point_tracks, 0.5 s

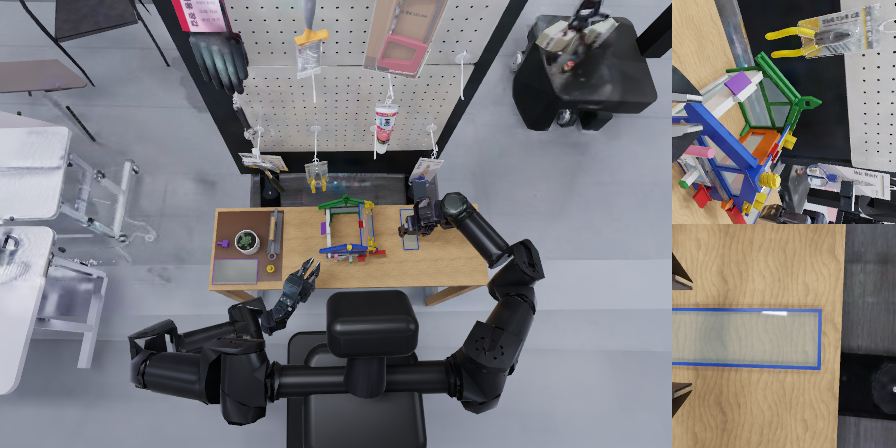R 274 34 1286, 0 32 95, 100 -5 2, 69. L -72 132 1169, 46 -68 58, 87 46 -16, 17. Camera 1354, 0 -32 -95
0: (420.4, 222.6, 1.173)
1: (400.4, 234.1, 1.285)
2: (425.3, 232.8, 1.287)
10: (294.4, 293.9, 1.100)
11: (318.8, 267.4, 1.166)
12: (309.0, 262.0, 1.172)

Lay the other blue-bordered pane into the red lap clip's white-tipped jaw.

0: (419.5, 224.2, 1.183)
1: (399.7, 235.4, 1.297)
2: (424.8, 234.3, 1.298)
